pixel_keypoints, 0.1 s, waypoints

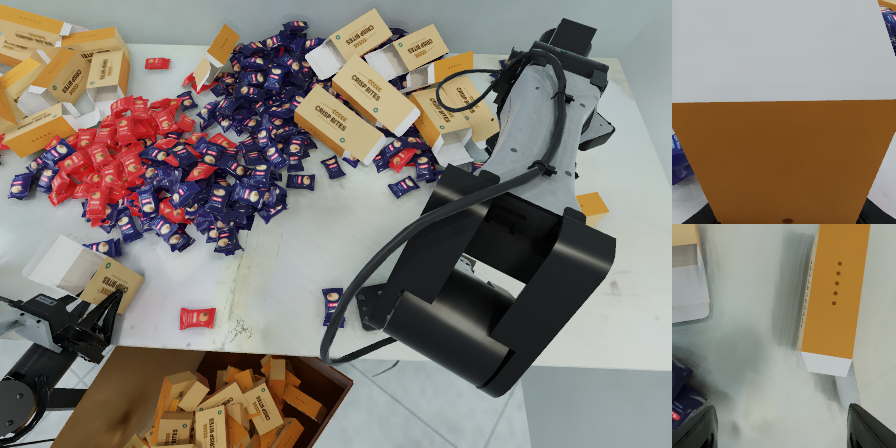R 295 -68 552, 47 31 83, 37 78 -50, 63. L -363 108 562, 32 -74 58, 94 30 -14, 40. Camera 599, -1 -44 -90

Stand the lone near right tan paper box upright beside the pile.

R704379496686405498725466494 L206715499284612499254594499
